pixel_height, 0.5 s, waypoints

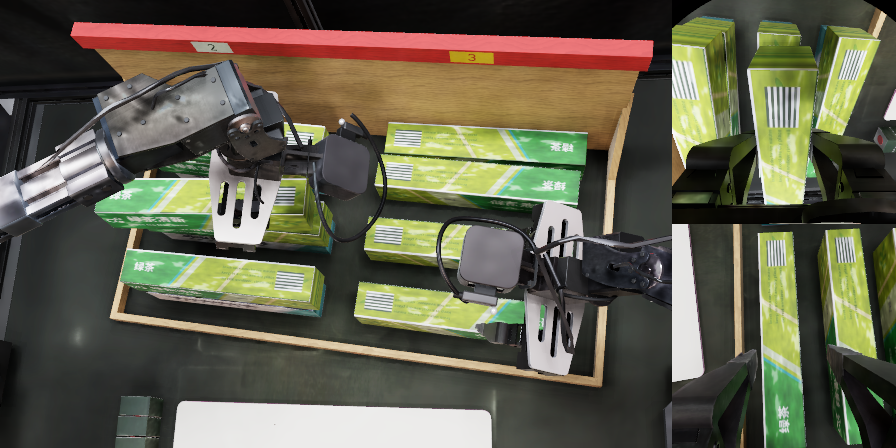R -7 755 155, -62 78 10, 16 0 99, 53. L -244 702 255, -24 97 -2, -7 -4 -100, 33. Camera 850, -20 93 30, 98 21 0

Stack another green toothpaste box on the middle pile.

R492306089499498498499 L252198132504510497490
